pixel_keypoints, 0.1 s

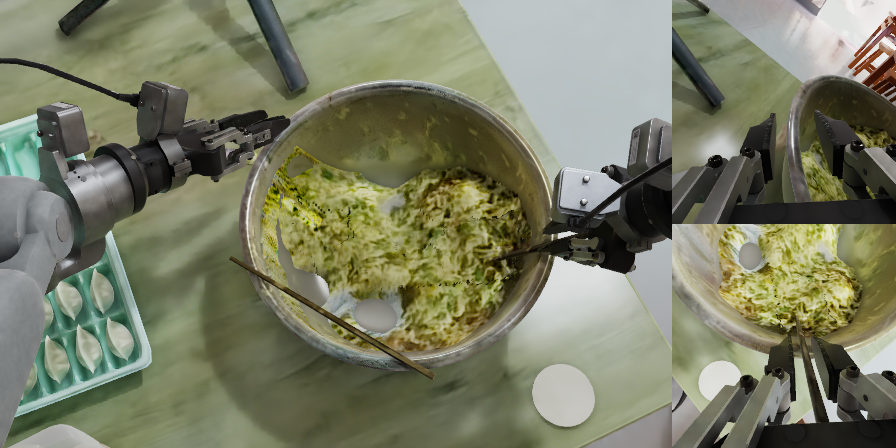R 202 16 981, -39 20 90, 17 -95 28, 19. L -67 -105 1062, 72 -35 60, 69 24 -69, 29. Camera 1065, 0 -41 -91

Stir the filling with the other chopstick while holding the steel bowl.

R804485510721557508726492509 L352425514461377513429364515
